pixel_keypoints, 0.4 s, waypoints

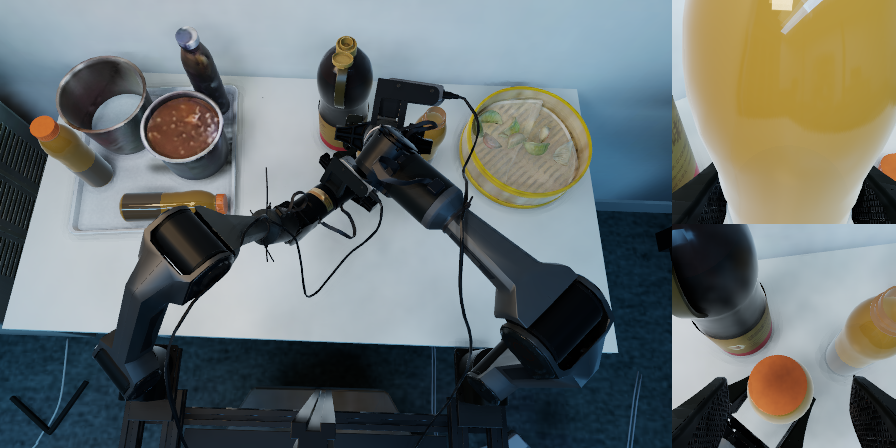R 76 -152 735, 8 -34 94, 99 17 -3, 68. L 71 -119 887, 70 -55 46, 69 69 -22, 60. Camera 895, 1 -32 -95

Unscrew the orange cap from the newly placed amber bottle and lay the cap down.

R534383517516357517564372511 L493457500543421505529401495
